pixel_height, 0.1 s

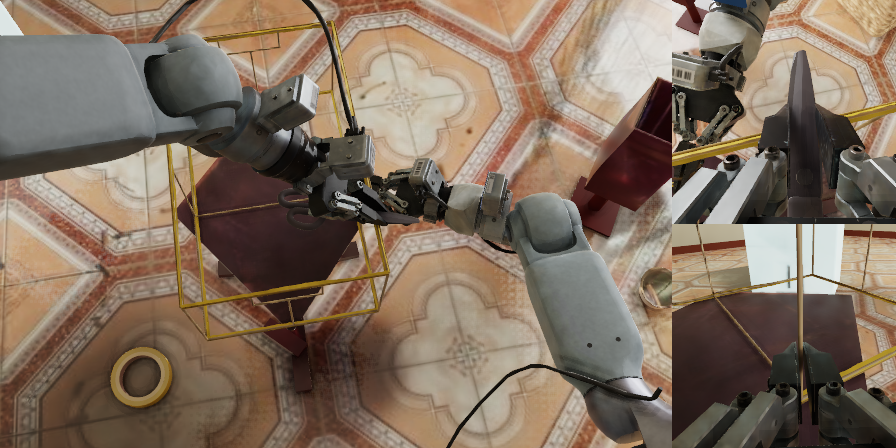R 21 868 448, -92 18 34, 34 -1 94, 5. L 57 722 324, 67 73 -12, -7 -10 -99, 16. Camera 1186, 0 92 40, 100 0 0

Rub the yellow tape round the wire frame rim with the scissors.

R351184311498500498495 L383227461498505501484
